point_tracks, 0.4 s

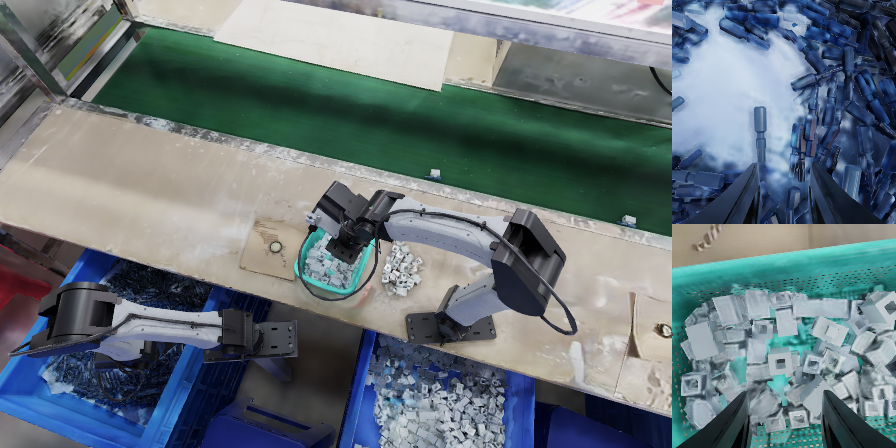R 8 54 876, -28 30 91, 48 -78 40, 41. L -480 314 1020, -30 11 95, 74 -61 30, 30. Camera 889, 0 -46 -89
0: (356.6, 232.9, 0.766)
1: (333.2, 257.9, 0.864)
2: (345.7, 236.7, 0.888)
10: (151.1, 349.3, 0.906)
11: (166.4, 333.6, 1.027)
12: (150.2, 346.5, 1.012)

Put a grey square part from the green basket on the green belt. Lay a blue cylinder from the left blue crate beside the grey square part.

0: (356.6, 233.0, 0.766)
1: (333.2, 257.8, 0.864)
2: (345.7, 236.7, 0.888)
10: (149.2, 351.3, 0.912)
11: (163.5, 334.6, 1.033)
12: (147.5, 347.5, 1.018)
